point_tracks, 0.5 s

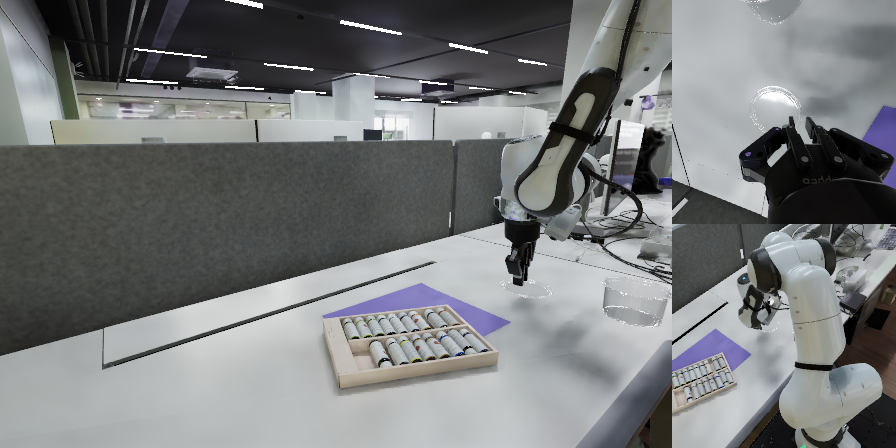R 463 136 828, 18 92 35, -70 37 -61, 26. Camera 383, -3 -97 -23
0: (521.9, 234.7, 0.785)
1: (524.0, 273.9, 0.842)
2: (517.4, 282.5, 0.814)

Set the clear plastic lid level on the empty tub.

0: (520.7, 248.6, 0.793)
1: (522.2, 286.9, 0.848)
2: (516.7, 294.5, 0.824)
